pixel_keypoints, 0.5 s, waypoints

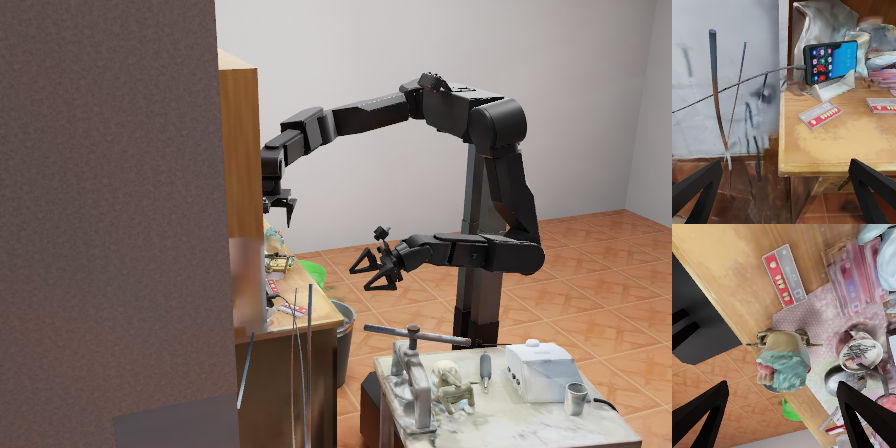R -176 -4 1870, 1 90 43, -99 -3 10, 86. L 63 136 1700, -89 43 -17, -33 -34 88, 99. Camera 815, 0 -94 -34

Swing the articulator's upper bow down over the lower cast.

R436449506455509506421507505 L566549500
